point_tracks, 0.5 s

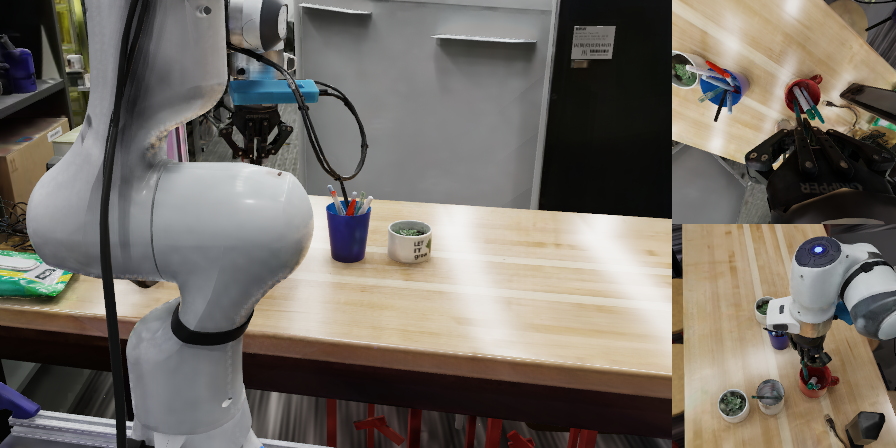R -141 -93 1162, -6 92 40, -94 9 -33, 9. Camera 529, 0 -92 -38
0: (255.8, 103.4, 1.114)
1: (263.1, 170.6, 1.167)
2: (247.1, 171.6, 1.157)

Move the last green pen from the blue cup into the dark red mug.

0: (254.6, 119.9, 1.117)
1: (260.3, 185.8, 1.171)
2: (249.1, 186.7, 1.165)
